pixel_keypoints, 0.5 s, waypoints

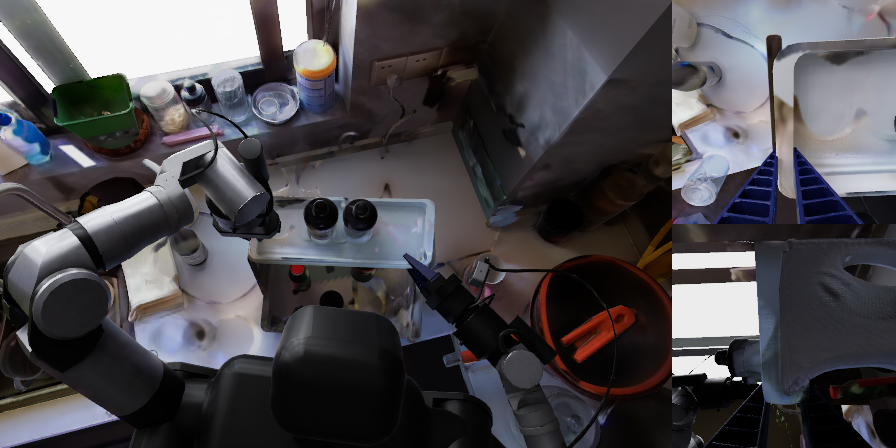R 146 73 940, -63 -72 29, -1 38 92, 27. L -166 28 942, -1 29 96, 100 5 -1, 16. Camera 1215, 2 -37 -93

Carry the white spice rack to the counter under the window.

R566488572524434577523441549 L363412543382444539373446538
